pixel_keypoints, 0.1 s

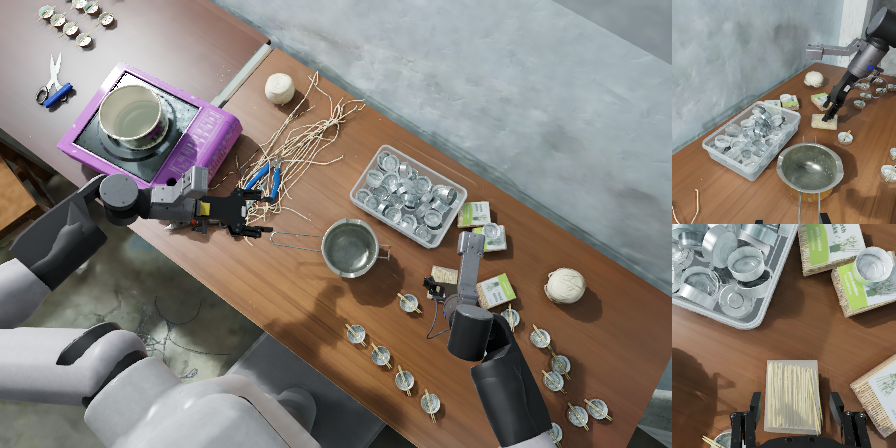R 243 130 987, 9 -16 98, 98 21 -6, 65. L -140 -19 896, 90 9 43, 3 96 -27, 55. Camera 1034, 0 -27 -96

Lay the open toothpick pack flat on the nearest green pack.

R616614526588583523628596523 L368476500430515499430457501
